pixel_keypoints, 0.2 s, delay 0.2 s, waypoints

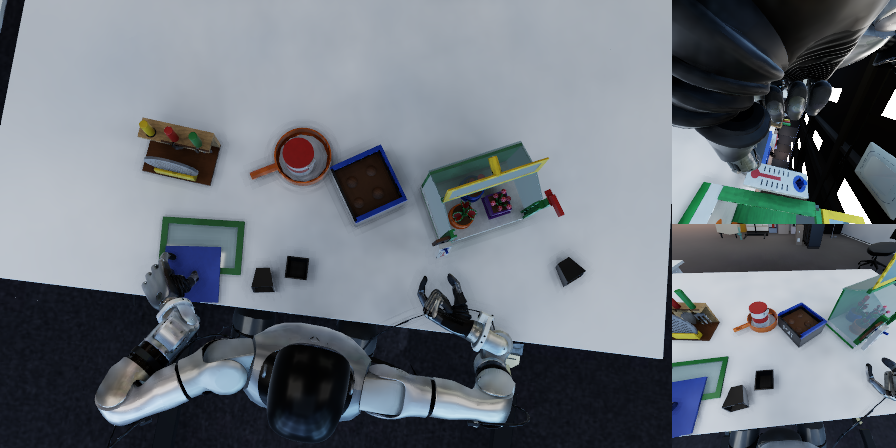R 198 108 1398, -10 -99 7, 99 -10 -2, 39, tips -14 -71 135, -14 -123 132, 0 -81 80, 14 -82 76, 29 -85 72. L -306 87 1444, 34 -29 89, -80 -59 11, 44, tips -9 64 136, -12 121 133, -1 80 80, 14 84 74, 31 84 74. Camera 1461, 0 -15 -99

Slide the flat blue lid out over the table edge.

R608675500584585500617579500t500499500i500501500 L305615503326570505354600503t500500500i500500500r500500500
